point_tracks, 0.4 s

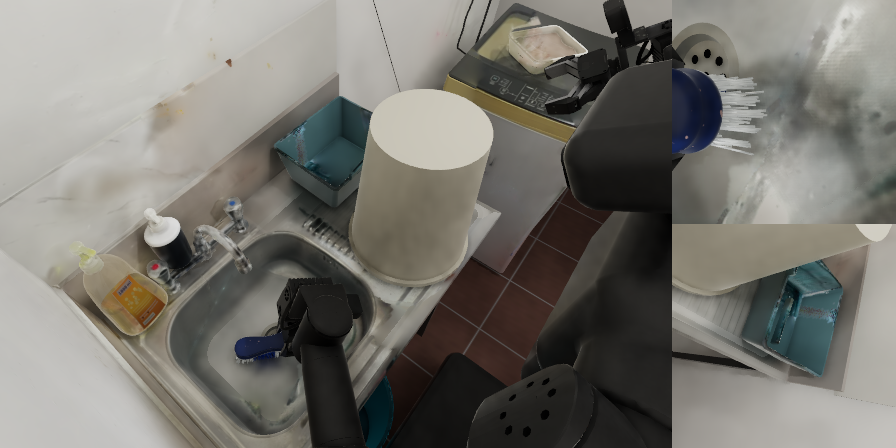R 414 -267 819, -78 15 61, 27 -79 55, 107. L -114 261 899, -32 62 72, 23 79 -57, 46. Camera 933, -1 -58 -81
0: (609.2, 70.7, 0.746)
1: (539.2, 113.1, 0.784)
2: (538.8, 74.9, 0.853)
10: (298.9, 316.2, 0.813)
11: (287.6, 354.8, 0.880)
12: (282.8, 326.8, 0.918)

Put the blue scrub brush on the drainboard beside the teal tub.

10: (298.5, 310.3, 0.808)
11: (285.8, 346.7, 0.878)
12: (282.5, 323.4, 0.910)
